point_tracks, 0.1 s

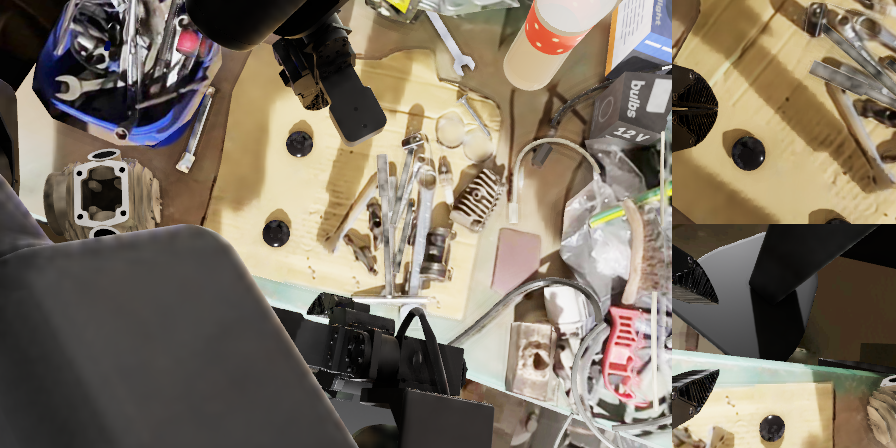R -27 140 783, -35 9 93, 20 -96 17, 59. L -23 -169 887, 1 18 98, -88 46 -8, 0. Camera 901, 0 -17 -98
0: (351.2, 351.1, 0.671)
1: (306.2, 375.6, 0.776)
2: (320.0, 309.2, 0.790)
10: (315.2, 59.5, 0.769)
11: (312.1, 100.8, 0.886)
12: (325.4, 94.1, 0.887)

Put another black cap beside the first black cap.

0: (351.1, 351.2, 0.671)
1: (305.9, 375.9, 0.776)
2: (319.8, 309.0, 0.790)
10: (311.8, 63.9, 0.768)
11: (296.0, 111.4, 0.883)
12: (335.5, 90.8, 0.888)
